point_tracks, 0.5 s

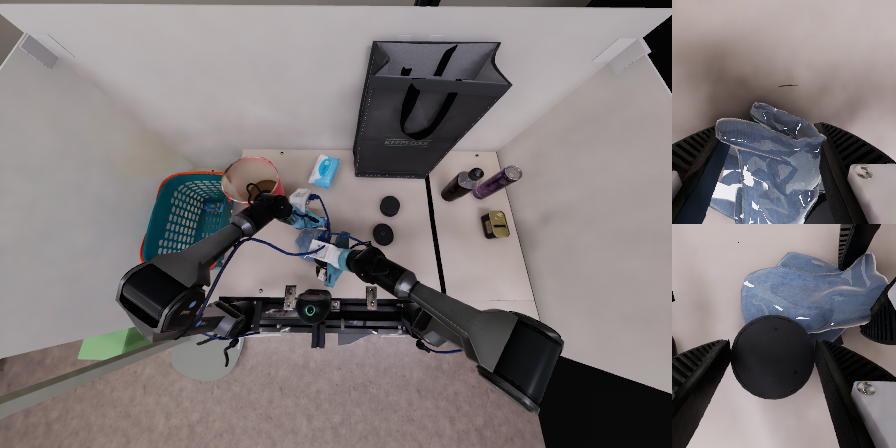R -38 106 629, -46 9 88, 31 -92 25, 74. L -75 9 682, 35 22 91, 92 10 -38, 71. Camera 690, 0 -28 -96
0: (342.1, 258.4, 0.523)
1: (319.9, 269.4, 0.617)
2: (329.0, 242.6, 0.641)
10: (297.4, 218.2, 0.573)
11: (326.5, 227.9, 0.665)
12: (304.5, 225.3, 0.699)

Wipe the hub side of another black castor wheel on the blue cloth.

0: (344.2, 258.9, 0.509)
1: (322.5, 267.9, 0.605)
2: (329.8, 245.8, 0.625)
10: (297.3, 217.9, 0.569)
11: (329.5, 228.1, 0.656)
12: (301.8, 224.7, 0.699)
